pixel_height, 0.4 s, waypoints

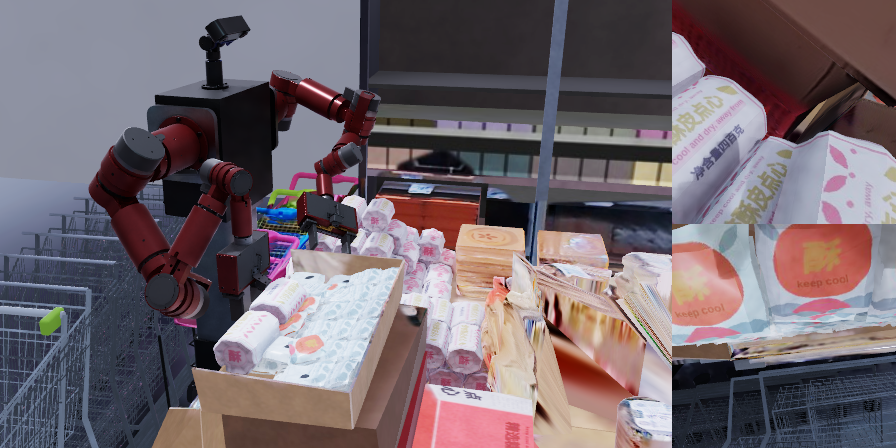R -188 693 1389, 2 100 0, -36 1 -93, 78. L -14 650 1610, 8 45 -89, -87 -40 -28, 78. Camera 954, 0 34 94, 100 0 0

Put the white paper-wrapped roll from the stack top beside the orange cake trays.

L308247301533526466499
